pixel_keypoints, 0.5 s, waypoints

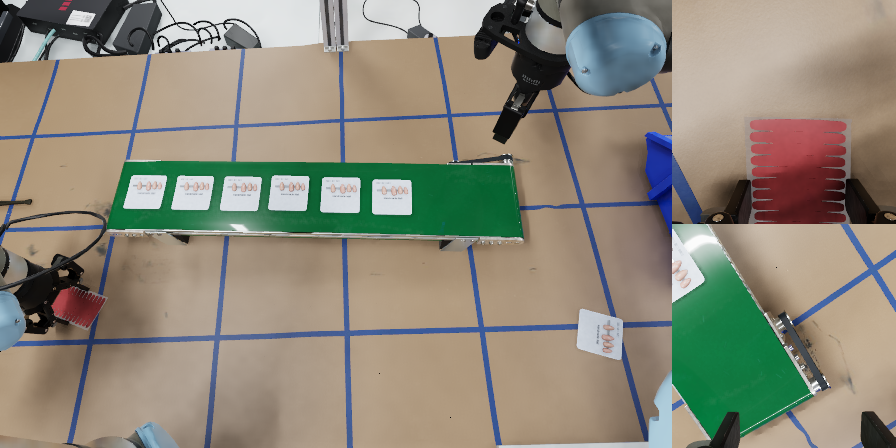R 289 -170 716, 4 40 91, 55 -77 32, 83. L -509 155 839, 5 40 91, 35 -87 36, 65. Camera 811, -5 -40 -91

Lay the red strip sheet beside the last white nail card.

R701267500660381498687314501 L189589478243591478222642484
